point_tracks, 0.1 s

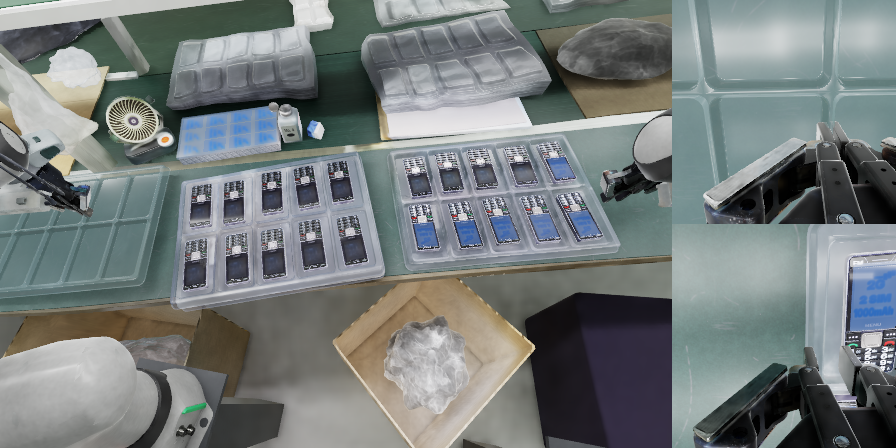R 580 -60 701, 8 39 92, -100 8 5, 24. L -611 -30 819, 10 49 87, -99 9 6, 5. Camera 705, -9 -47 -88
0: (659.7, 163.6, 0.591)
1: (624.4, 194.6, 0.700)
2: (602.5, 196.3, 0.702)
10: (44.1, 182.5, 0.715)
11: (81.2, 212.1, 0.820)
12: (90.9, 211.1, 0.818)

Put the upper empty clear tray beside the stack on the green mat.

0: (659.8, 163.5, 0.591)
1: (624.6, 194.6, 0.700)
2: (602.5, 196.3, 0.702)
10: (50.1, 185.5, 0.732)
11: (86.2, 213.5, 0.838)
12: (93.9, 212.8, 0.837)
